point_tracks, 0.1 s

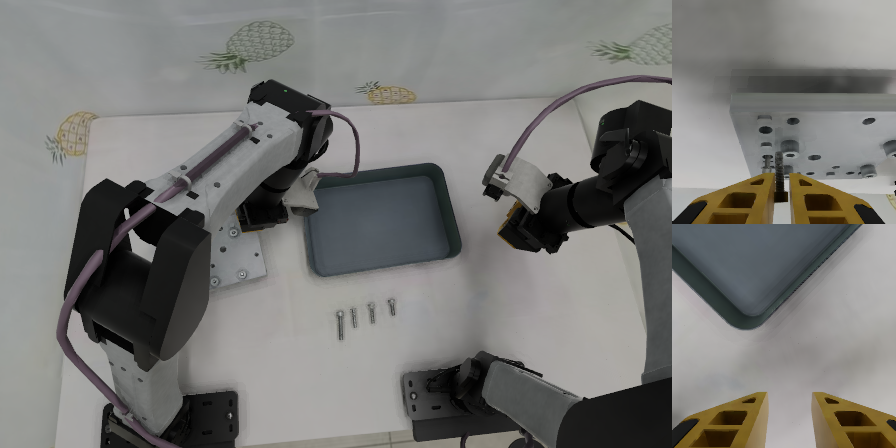R 260 -2 598, -26 16 95, 57 -77 28, 21. L -146 -9 648, -46 44 77, 32 89 -31, 6. Camera 702, 4 -31 -95
0: (578.3, 206.4, 0.484)
1: (504.8, 233.3, 0.592)
2: (517.0, 212.2, 0.604)
10: (270.4, 179.5, 0.556)
11: (247.3, 225.5, 0.644)
12: (243.3, 211.3, 0.653)

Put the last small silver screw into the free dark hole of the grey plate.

0: (578.3, 206.3, 0.484)
1: (504.8, 233.2, 0.592)
2: (517.0, 212.1, 0.604)
10: (268.8, 177.9, 0.562)
11: (245.2, 219.3, 0.653)
12: (242.1, 208.2, 0.659)
